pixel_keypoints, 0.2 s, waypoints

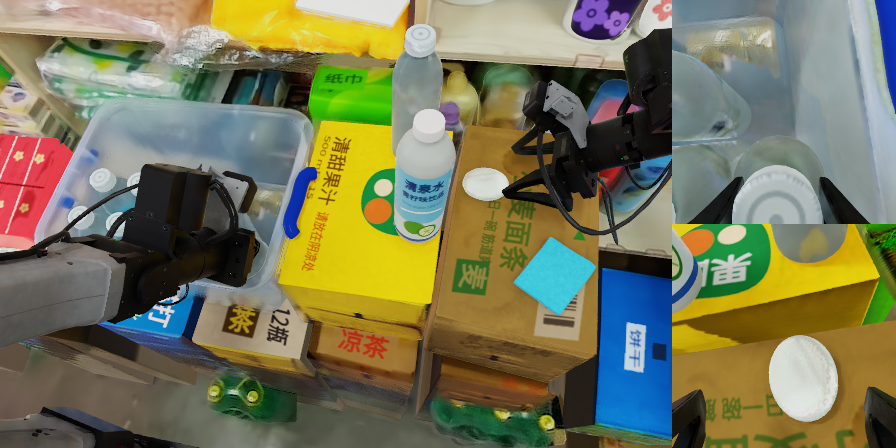R 244 -74 632, -69 17 70, 34 -78 53, 79. L -132 28 656, 26 -7 96, 94 24 -24, 36. Camera 590, -10 -45 -89

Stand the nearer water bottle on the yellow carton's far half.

R775348450675442489688357470 L356513465413502477400496464
